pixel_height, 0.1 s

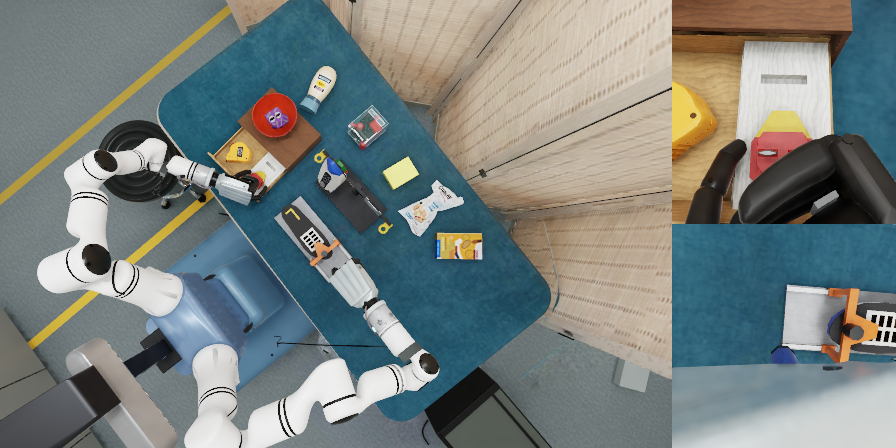R 31 1012 -108, -15 98 -9, -70 -5 71, 21, tips -30 84 133, -35 120 133, -30 80 72, -46 83 66, -64 89 60. L -268 1189 191, 35 87 36, 73 -1 -69, 62, tips 35 63 138, 39 140 136, 32 81 71, 49 85 65, 65 90 57. Camera 1235, -1 100 4, 100 1 0

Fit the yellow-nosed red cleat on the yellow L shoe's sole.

R349278223500500500479t500500500i500499500m500500500 L256180046500500500504t500500500i500500500m500500500r500500500
